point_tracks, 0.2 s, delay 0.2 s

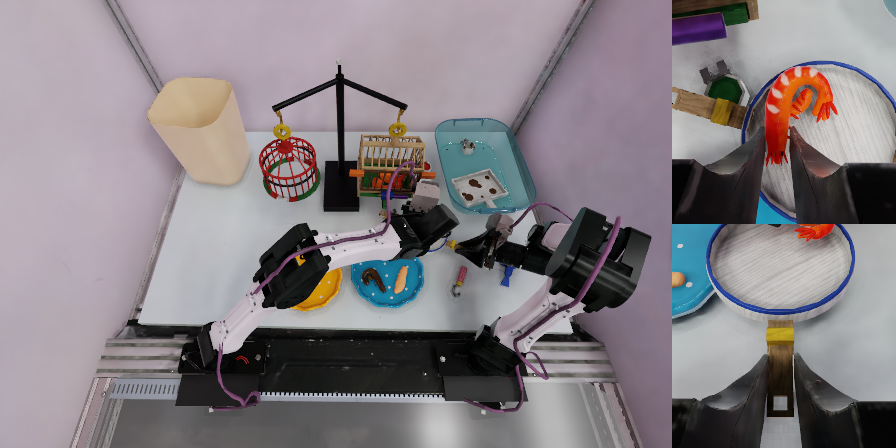R 335 63 876, -83 -27 49, 50 -75 43, 17. L 210 -1 893, 22 -40 89, 97 20 -15, 16. Camera 849, -3 -51 -86
0: (509.8, 262.0, 0.817)
1: (458.7, 252.8, 0.868)
2: (463.3, 242.1, 0.884)
10: (412.1, 243.6, 0.786)
11: (419.3, 225.0, 0.890)
12: (406.1, 222.4, 0.895)

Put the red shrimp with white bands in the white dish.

0: (509.7, 262.1, 0.817)
1: (459.7, 250.4, 0.871)
2: (462.2, 244.5, 0.880)
10: (410.8, 243.6, 0.793)
11: (415.1, 224.3, 0.898)
12: (407.8, 222.9, 0.901)
